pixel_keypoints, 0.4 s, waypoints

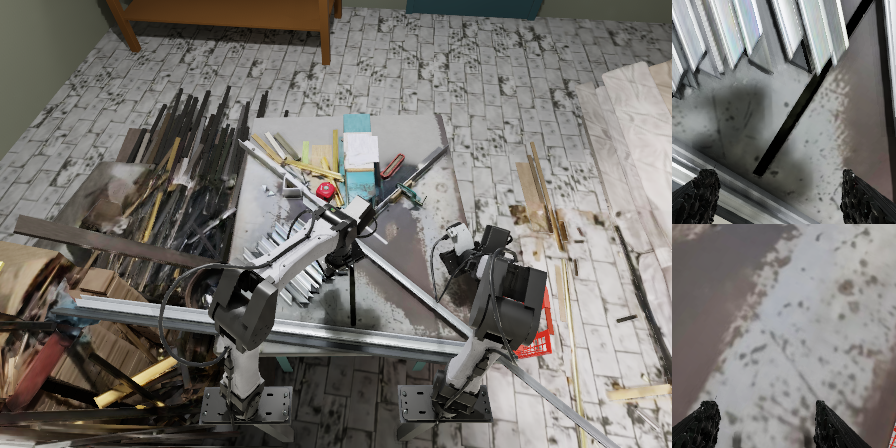R 323 85 1100, -23 -11 97, 90 -41 17, 47. L 9 105 986, 2 41 91, 86 -47 19, 60. Camera 1046, -2 -55 -83

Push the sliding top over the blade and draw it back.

R607502610579476585595469582 L444542425467551437432568442
